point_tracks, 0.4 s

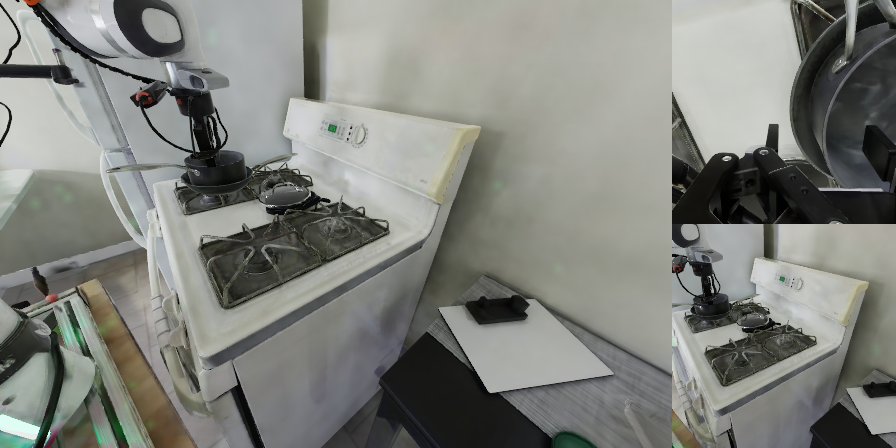R -336 -174 622, -5 80 60, -37 -57 73, 65. Camera 353, 5 -85 -53
0: (198.1, 111.1, 0.550)
1: (211.3, 165.7, 0.591)
2: (211.9, 154.2, 0.653)

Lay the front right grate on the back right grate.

0: (204.8, 108.7, 0.503)
1: (224.5, 169.4, 0.539)
2: (209.0, 155.5, 0.602)
